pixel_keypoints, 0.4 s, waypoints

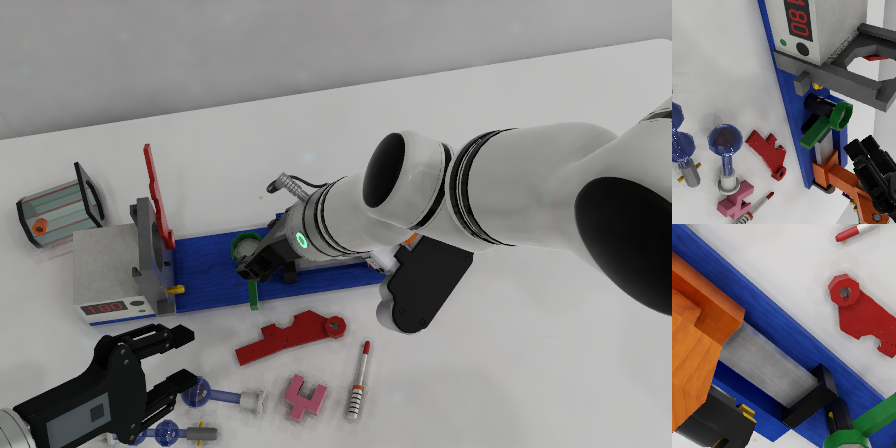R -72 22 753, -40 13 91, -59 72 -37, 44. L -133 115 629, 65 -28 70, 2 -92 -39, 37. Camera 785, 0 -46 -89

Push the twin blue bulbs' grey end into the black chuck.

R473510500447500498410565501 L170769529299695568293801526
